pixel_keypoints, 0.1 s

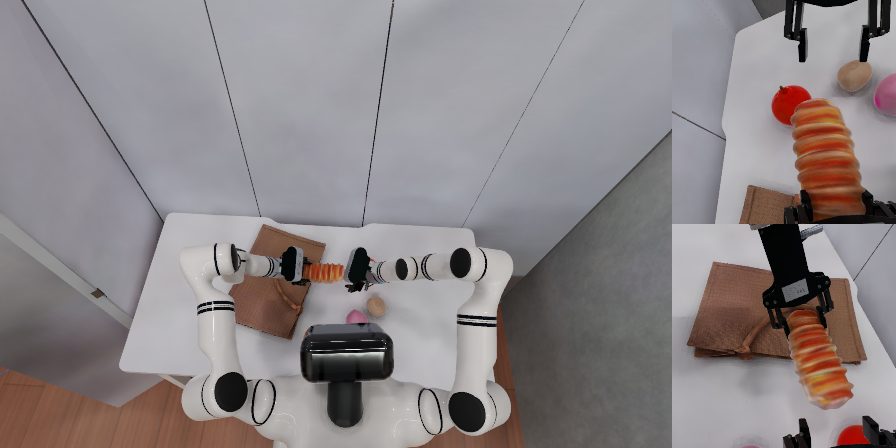R 50 164 1251, -42 19 89, 28 -90 32, 54. L -93 155 1308, 52 17 84, -5 99 -16, 47. Camera 1351, 2 -52 -85

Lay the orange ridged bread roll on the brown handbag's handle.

R533584501512609499519571504 L441573503463586507462563505
